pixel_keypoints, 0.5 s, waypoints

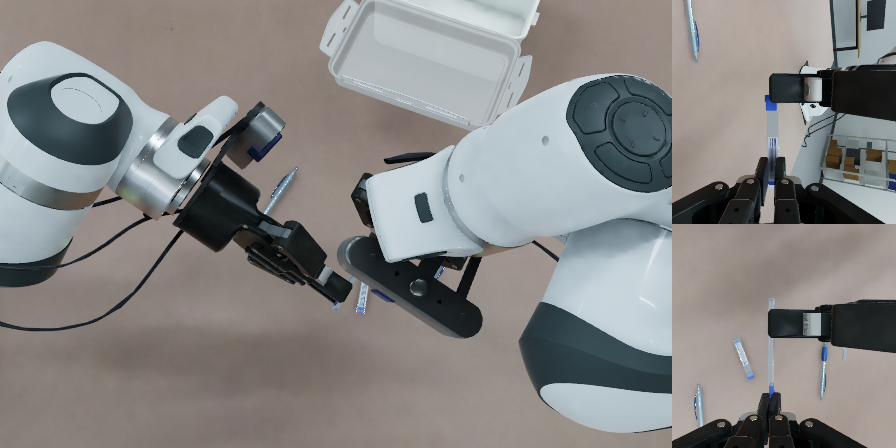R 46 11 690, -34 18 92, -81 -55 -19, 3. L -1 65 674, 80 58 19, 34 -17 -92, 10. Camera 799, 1 -43 -90

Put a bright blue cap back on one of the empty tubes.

R598485498550528497535513499 L400494500503596503494599497
